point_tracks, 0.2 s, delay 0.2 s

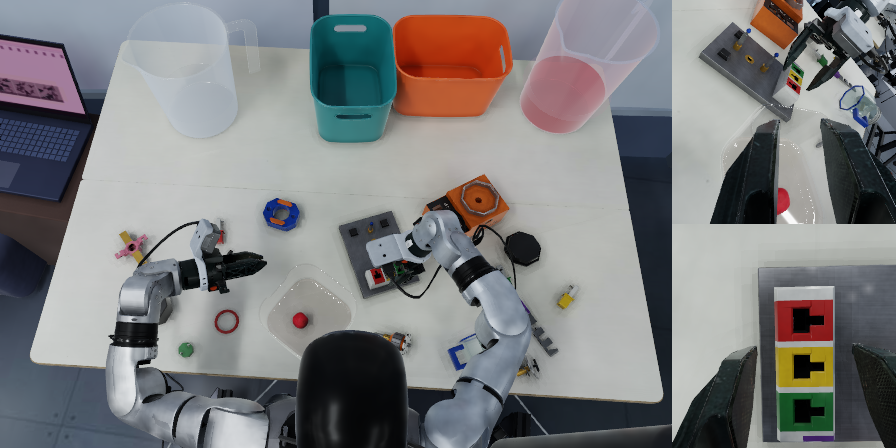R 99 89 986, -43 50 75, -31 -86 40, 49. L -134 64 884, 91 -16 37, 41 35 -84, 20. Camera 990, 1 -41 -91
0: (422.4, 240.7, 0.896)
1: (394.1, 286.7, 0.973)
2: (381.5, 254.4, 1.000)
10: (187.0, 274.8, 0.839)
11: (261.6, 266.1, 0.867)
12: (255.0, 256.4, 0.901)

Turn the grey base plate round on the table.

0: (419.2, 244.0, 0.907)
1: (392.1, 288.9, 0.985)
2: (380.0, 257.4, 1.012)
10: (187.0, 274.8, 0.839)
11: (261.7, 266.3, 0.866)
12: (254.9, 256.2, 0.902)
